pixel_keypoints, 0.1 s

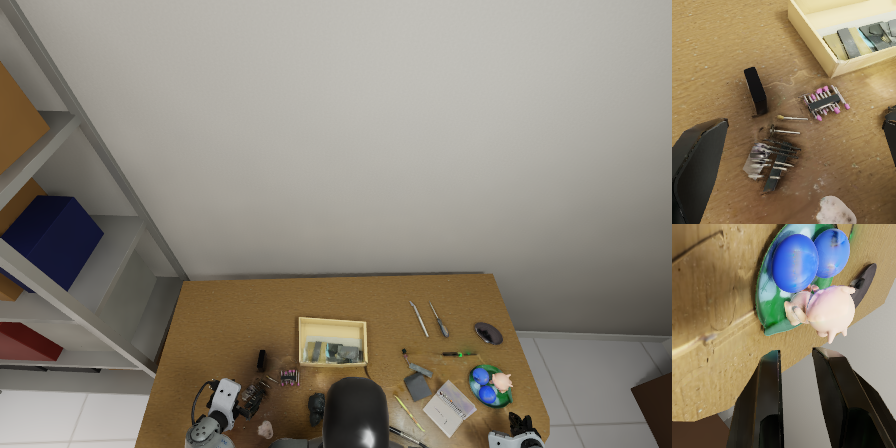R 479 527 906, 11 -8 99, -13 -99 -7, 16. L -233 430 868, 34 -19 92, 91 30 -27, 82. Camera 1123, 1 -65 -76

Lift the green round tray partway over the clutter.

R694839527675796523674782523
